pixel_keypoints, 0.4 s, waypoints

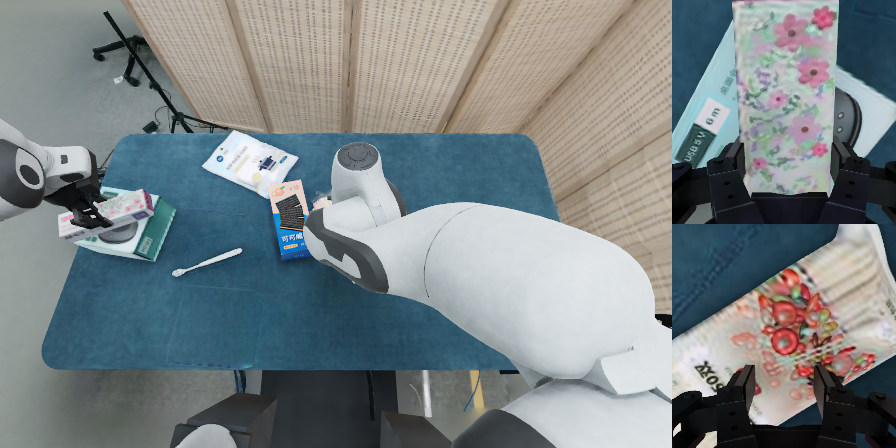R 32 16 767, -1 40 92, -12 91 -39, 42. L -566 -30 686, -3 38 92, 39 86 -34, 54. Camera 766, 0 -38 -92

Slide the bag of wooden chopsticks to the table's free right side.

R514483533514493530511527528 L236449539278493542277475523
